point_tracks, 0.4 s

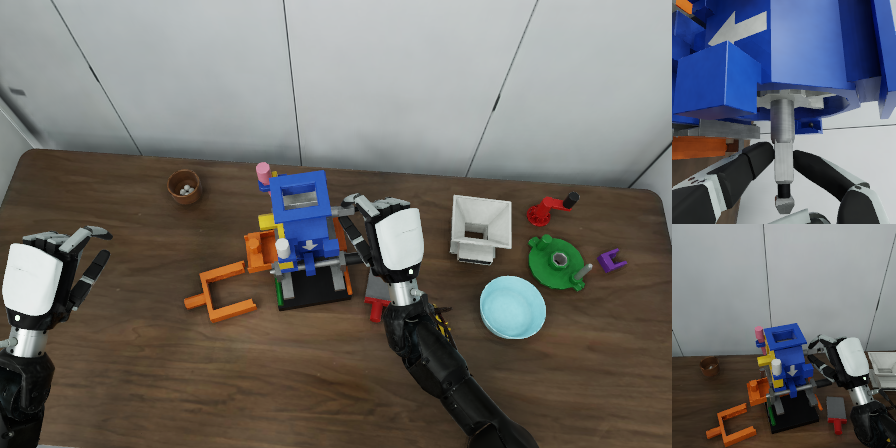R 13 -24 917, -61 -46 65, -5 -79 -61, 12, tips 0 139 178, -5 168 174, -16 123 108, -30 128 112, -51 130 118. L -350 32 827, 51 -30 81, 31 -81 -49, 19, tips 45 142 166, 43 179 163, 39 129 100, 54 131 101, 76 130 103. Camera 1005, 0 -44 -90
0: (391.5, 243.7, 0.839)
1: (344.0, 217.0, 0.927)
2: (343.2, 201.7, 0.908)
3: (0.000, 0.139, 0.178)
4: (-0.005, 0.168, 0.174)
5: (-0.016, 0.123, 0.108)
6: (-0.030, 0.128, 0.112)
7: (-0.051, 0.130, 0.118)
10: (29.1, 274.5, 0.730)
11: (106.7, 234.7, 0.817)
12: (104.2, 255.4, 0.837)
13: (0.045, 0.142, 0.166)
14: (0.043, 0.179, 0.163)
15: (0.039, 0.129, 0.100)
16: (0.054, 0.131, 0.101)
17: (0.076, 0.130, 0.103)

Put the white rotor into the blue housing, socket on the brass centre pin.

0: (389.6, 243.9, 0.837)
1: (342.4, 222.4, 0.932)
2: (340.9, 195.7, 0.898)
3: (-0.003, 0.133, 0.180)
4: (-0.006, 0.177, 0.177)
10: (29.1, 274.4, 0.730)
11: (106.9, 233.1, 0.816)
12: (104.0, 256.6, 0.838)
13: (0.044, 0.143, 0.166)
